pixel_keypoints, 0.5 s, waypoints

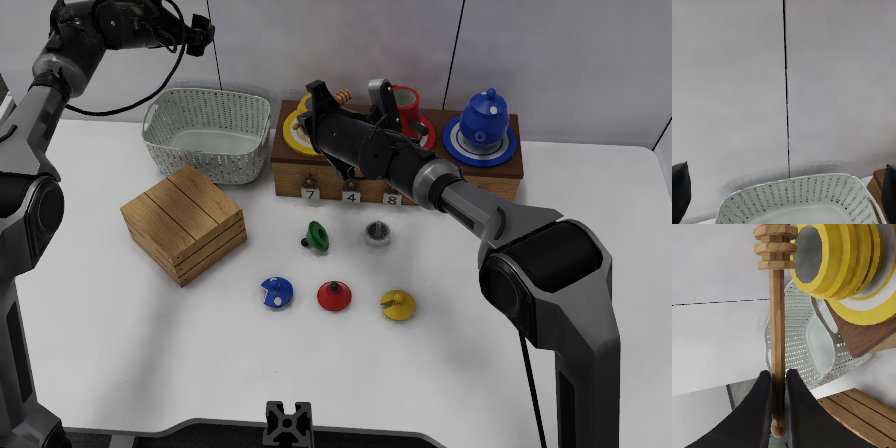R -39 -150 963, -49 -33 81, 29 81 51, 6. L -236 -294 973, 24 -29 92, 95 28 -16, 99. Camera 891, 0 -61 -79

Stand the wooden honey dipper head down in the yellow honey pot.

R467355535445263500440280500 L298203500379217499304187500
